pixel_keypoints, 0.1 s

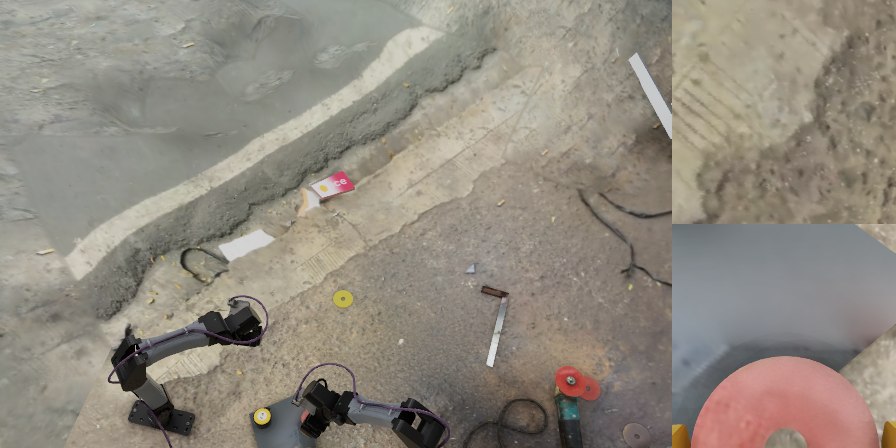R -72 580 1969, -43 36 83, 47 -70 54, 68. L -298 333 2030, 6 10 99, 99 12 -8, 92. Camera 1995, 0 -59 -81

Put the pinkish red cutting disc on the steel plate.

R484779494459792498467771487 L396664500423663500386656500
